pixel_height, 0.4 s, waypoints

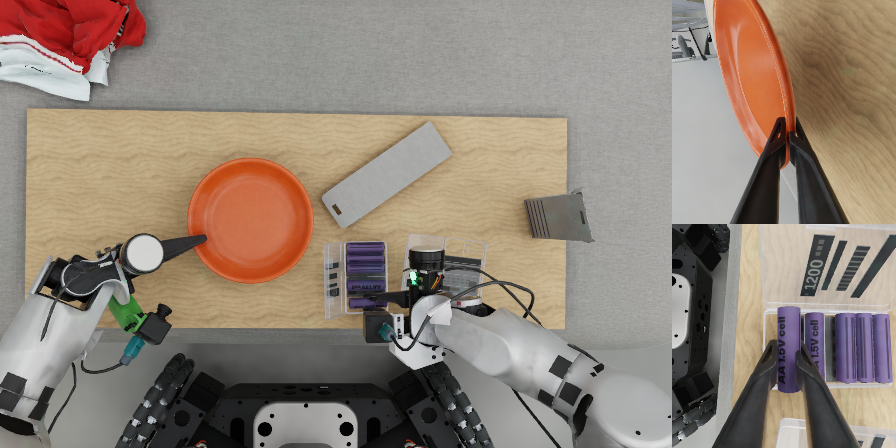R 78 792 -100, -64 76 6, -2 -9 100, 13. L -137 758 -25, 78 56 27, -52 83 -20, 4. Camera 830, 4 100 0, 100 -4 0

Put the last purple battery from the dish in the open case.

R369301024500501500487 L195245072500500500496
